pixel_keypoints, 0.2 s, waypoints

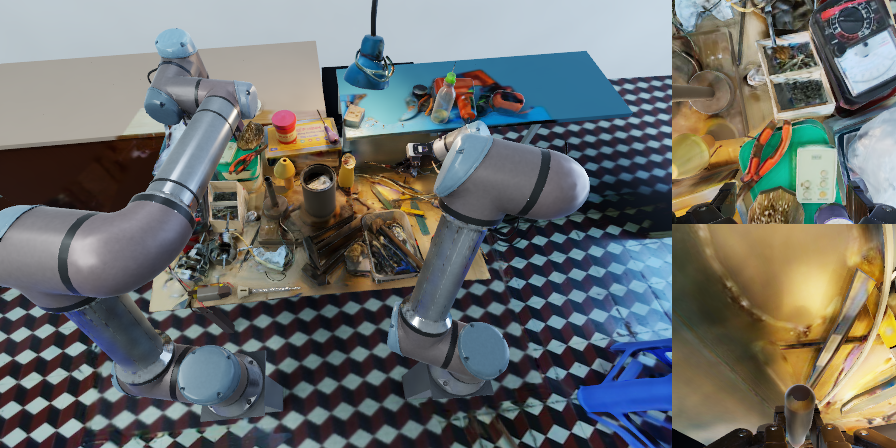R 219 -196 1210, -62 19 76, -33 82 -47, 21. L -331 -257 1007, 3 39 92, -98 -15 10, 87. Camera 1006, -1 -50 -86

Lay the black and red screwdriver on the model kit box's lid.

R587405423560415432557422440 L372326500369366501406373500
